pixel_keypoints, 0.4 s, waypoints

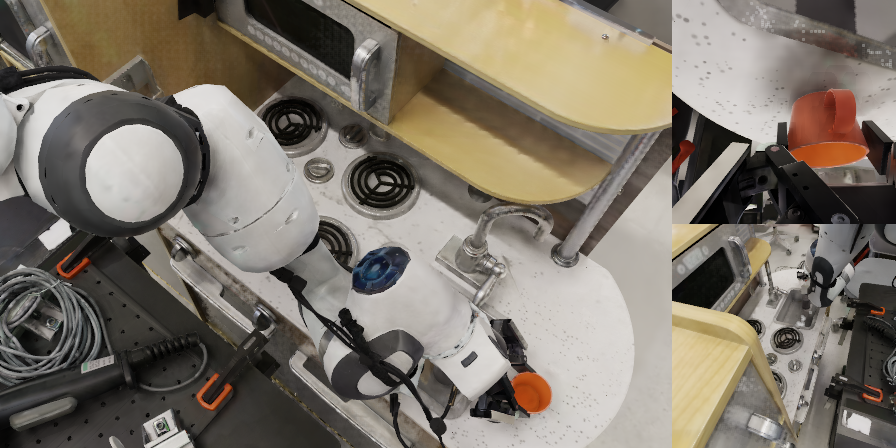R 260 234 884, 62 54 57, 29 -83 47, 57. Camera 913, 0 -50 -87

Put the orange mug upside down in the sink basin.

R657700460676771495683734471
